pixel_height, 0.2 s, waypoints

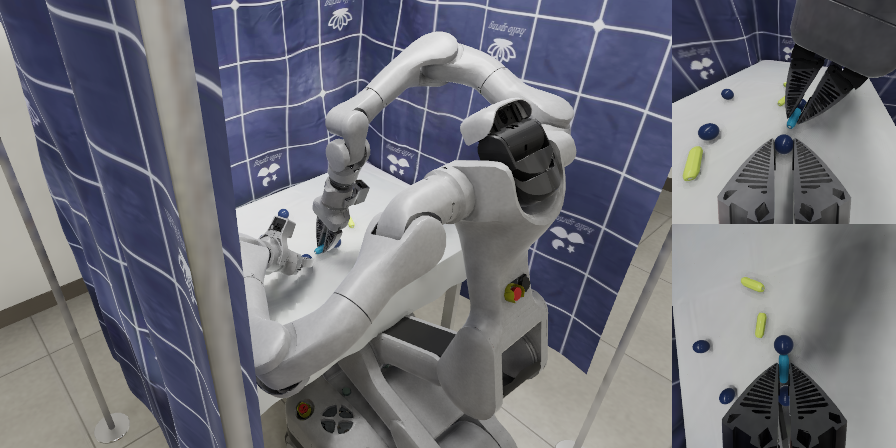R -33 847 1134, -19 96 22, 60 29 -74, 16. L -85 862 1089, 35 62 70, 89 0 -45, 32. Camera 889, 0 56 83, 100 0 0

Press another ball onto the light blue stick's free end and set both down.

R324247037500499501484 L304260027500500500489
